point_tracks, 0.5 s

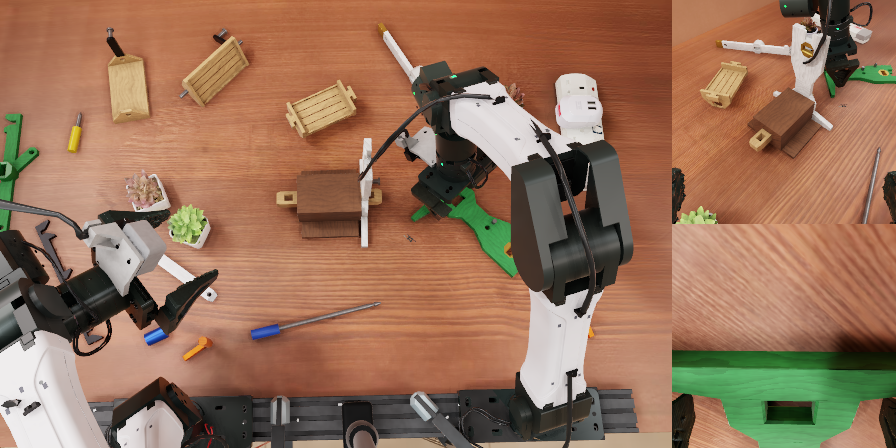R 194 -45 914, 18 46 87, 72 -67 20, 86. L -180 29 668, 70 -44 56, 64 74 -23, 91. Camera 880, -1 -30 -95
0: (456.2, 154.2, 0.810)
1: (433.4, 218.0, 0.903)
2: (477.6, 175.0, 0.925)
10: (87.8, 300.0, 0.601)
11: (211.4, 283.8, 0.655)
12: (157.7, 214.0, 0.681)

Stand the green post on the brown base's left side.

0: (457.0, 154.5, 0.814)
1: (434.3, 218.7, 0.906)
2: (478.3, 176.3, 0.928)
10: (87.8, 300.0, 0.601)
11: (211.5, 283.9, 0.655)
12: (157.8, 214.1, 0.680)
